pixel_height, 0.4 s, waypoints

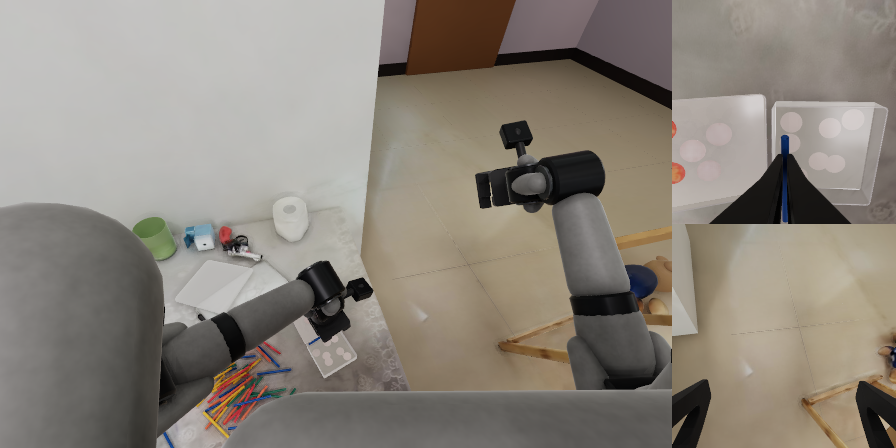R 346 426 526, 15 66 74, 97 -23 1, 89. L -8 693 351, 12 99 9, 52 1 -85, 3. Base. Camera 749, 1 71 70, 100 -1 0

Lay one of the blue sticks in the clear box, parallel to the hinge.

R505187323500500500500 L330330056499499500497 B500500500
